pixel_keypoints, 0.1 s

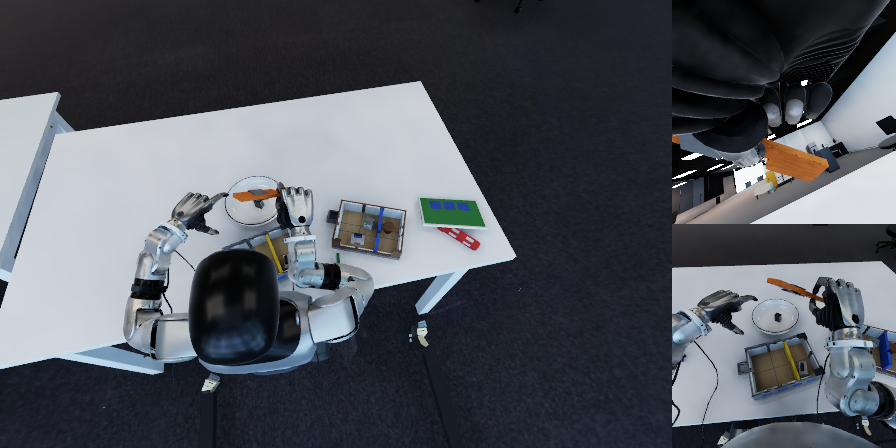R -138 -71 761, -55 -38 75, -17 92 34, 7, tips -9 -86 129, -10 -106 128, 0 -81 80, 14 -82 76, 29 -85 72. L -312 -28 839, 39 12 91, 26 -97 2, 84, tips -17 39 136, -20 146 128, 0 80 79, 14 84 74, 31 84 74. Camera 831, 0 -50 -87

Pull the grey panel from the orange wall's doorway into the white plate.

R464487494441452491439464489t500500500i500500500m500500500 L345473500388454500378515500t500500500i500500500
